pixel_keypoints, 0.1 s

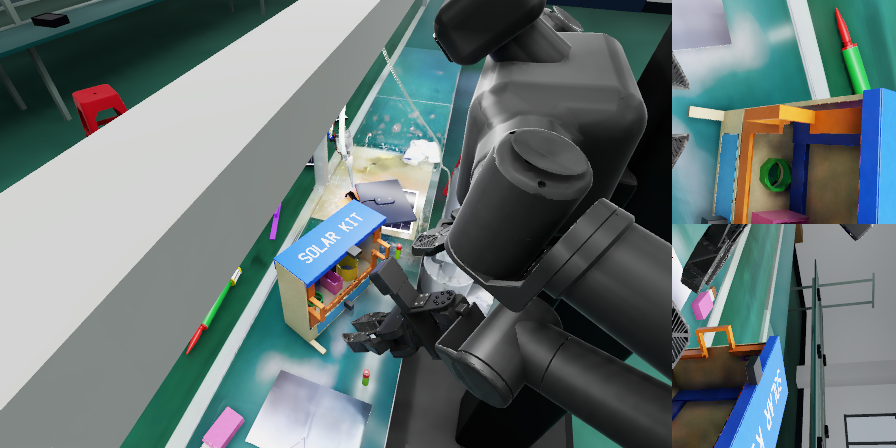R 170 49 795, -90 36 -27, -43 -56 71, 0. L 35 209 722, -59 26 76, 57 -53 63, 30. Camera 788, 0 -73 -69

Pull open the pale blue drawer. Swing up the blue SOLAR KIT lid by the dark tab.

R608516495565549488560541490 L573643566537633558525655568
